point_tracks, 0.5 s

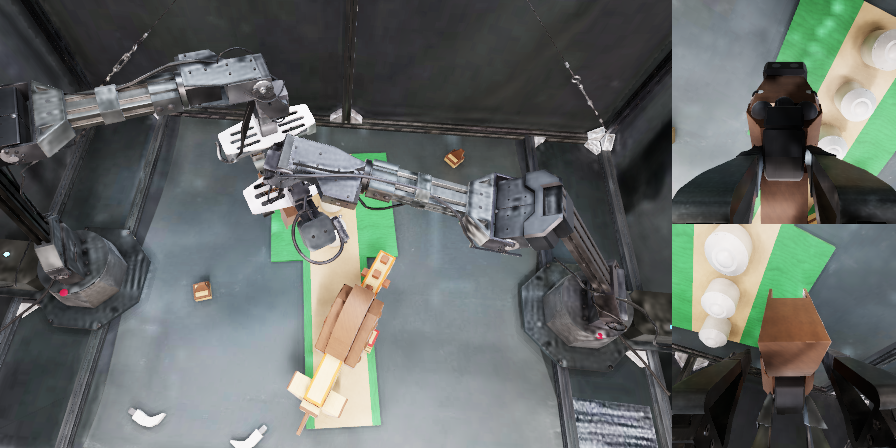R -84 -50 804, -11 19 98, -90 40 -18, 61. L -106 -97 799, -2 44 90, 90 -39 21, 27. Camera 867, 1 -44 -90
0: (289.7, 175.9, 0.687)
1: (309.5, 186.9, 0.811)
2: (267.6, 204.6, 0.796)
10: (267.8, 125.9, 0.692)
11: (288.2, 164.3, 0.804)
12: (263.4, 173.9, 0.794)

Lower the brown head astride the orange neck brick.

0: (288.9, 175.4, 0.682)
1: (308.6, 186.7, 0.807)
2: (266.1, 204.4, 0.792)
10: (267.7, 125.9, 0.692)
11: (281.1, 167.0, 0.801)
12: (270.6, 171.1, 0.797)
